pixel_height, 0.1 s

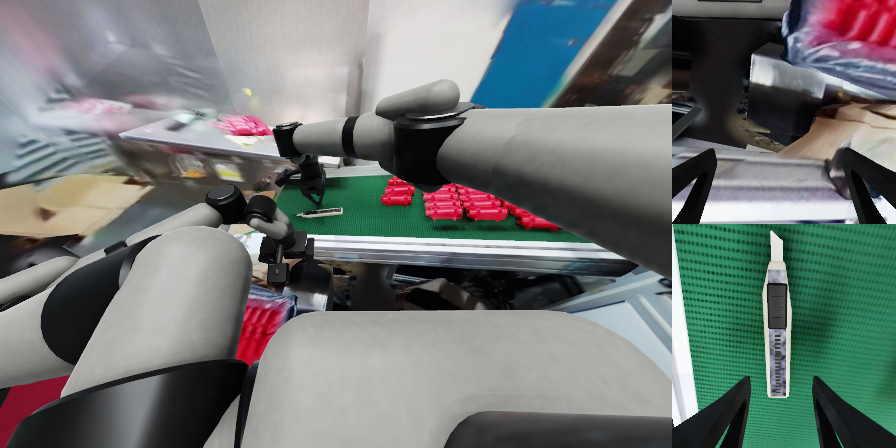R -56 380 484, 16 99 5, 2 -5 100, 44. L -122 451 289, 3 100 0, -100 3 -3, 89. Base. Camera 428, 0 72 69, 100 0 0

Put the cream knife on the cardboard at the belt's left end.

done
